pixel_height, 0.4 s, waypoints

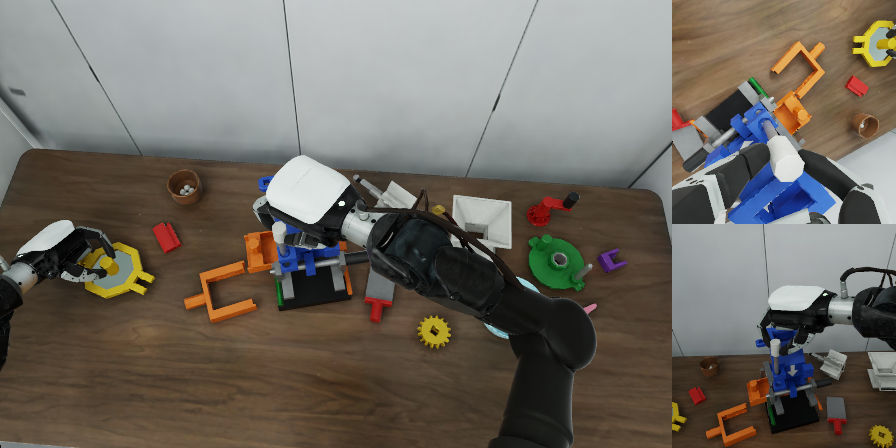R -81 711 333, -26 96 10, -86 -28 43, 19, tips -2 136 179, -6 172 175, -16 123 108, -30 128 112, -51 130 118. L -435 963 386, 62 77 -16, 27 -1 96, 24, tips 46 139 167, 43 181 163, 39 129 100, 54 131 101, 76 130 103. Camera 1005, 0 90 44, 100 0 0

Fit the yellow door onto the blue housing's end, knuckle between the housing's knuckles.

R279233294500500500481t500500500i500500500m500500500 L103261057499499500476i500500500
